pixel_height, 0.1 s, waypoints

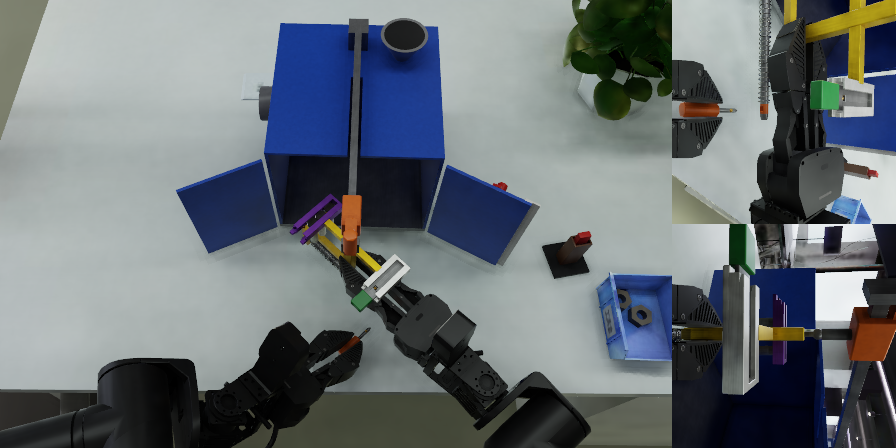R 10 767 335, -70 4 72, 72 -1 70, 12. L 7 818 221, 57 62 54, 69 0 -73, 13. Camera 871, -1 89 46, 100 1 0

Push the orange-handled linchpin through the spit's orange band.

R351261104499500500488 L353341057500499499487
